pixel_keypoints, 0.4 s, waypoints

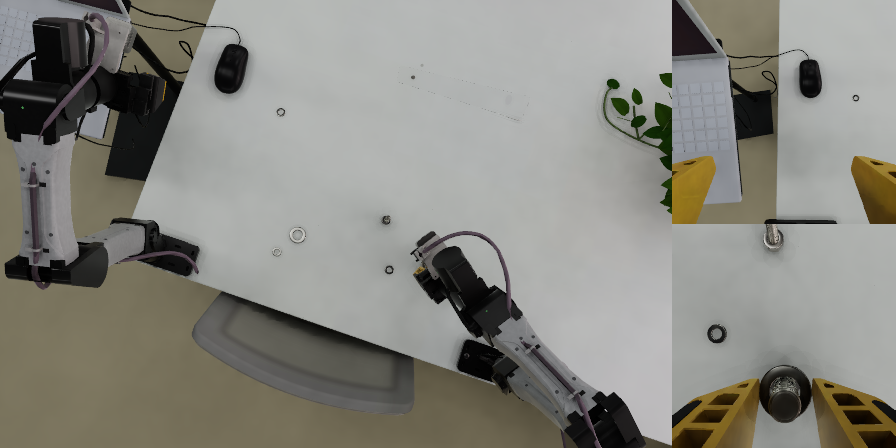R 196 85 1188, -29 -28 92, 80 -60 7, 35. L -350 -248 956, 15 -39 91, 95 31 -3, 94. Camera 1246, 0 -9 -100

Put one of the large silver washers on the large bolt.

R622600523591570521598561519 L253297500324295500260263500
